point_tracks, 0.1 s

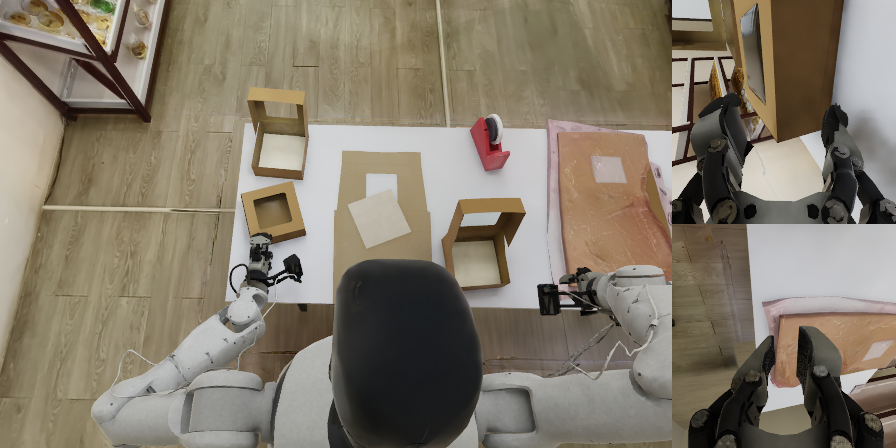R 562 152 1040, -2 9 100, -8 -99 9, 19. L -202 59 1235, 9 -72 69, 11 69 71, 67. Camera 1252, 0 -33 -94
0: (601.2, 290.3, 0.920)
1: (570.9, 295.6, 1.038)
2: (568.8, 279.1, 1.042)
10: (256.5, 278.8, 1.152)
11: (268.8, 254.5, 1.266)
12: (261.8, 234.5, 1.204)

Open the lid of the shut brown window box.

0: (601.2, 290.2, 0.920)
1: (570.9, 295.7, 1.038)
2: (568.8, 279.0, 1.042)
10: (255.6, 279.6, 1.160)
11: (268.2, 255.2, 1.273)
12: (261.1, 235.3, 1.210)
